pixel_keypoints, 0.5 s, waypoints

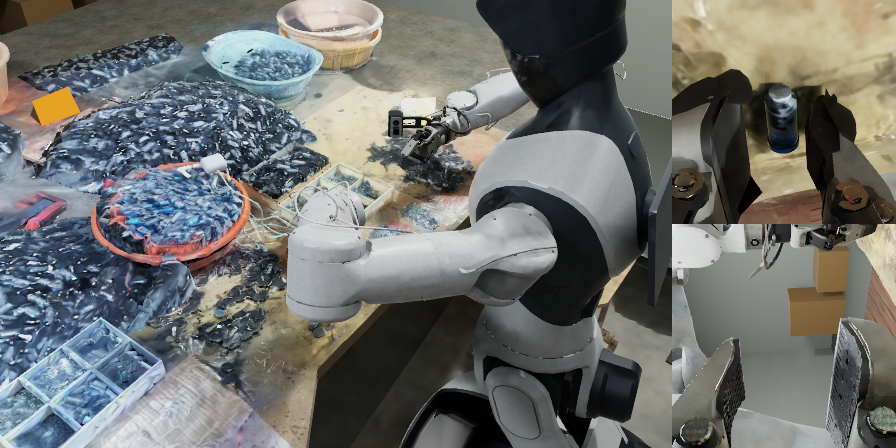R 166 -153 1370, -67 54 -51, 5 71 70, 35. L -4 175 1211, 0 76 65, 86 -34 39, 20. Camera 928, 1 -76 -65

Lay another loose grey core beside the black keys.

R597371500569390498568421502 L497545487507600488488613486
